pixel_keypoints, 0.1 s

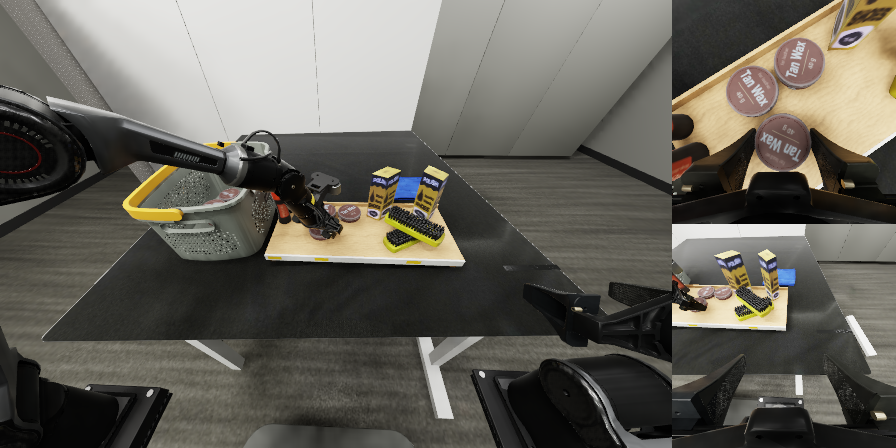R 311 86 250, 0 -7 100, 100 -3 0, 106. L -37 9 547, 26 40 88, 81 40 -43, 71. Camera 439, -1 -73 -68

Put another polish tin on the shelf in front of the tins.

R906712500693602500791598500 L470474501494510517479499485
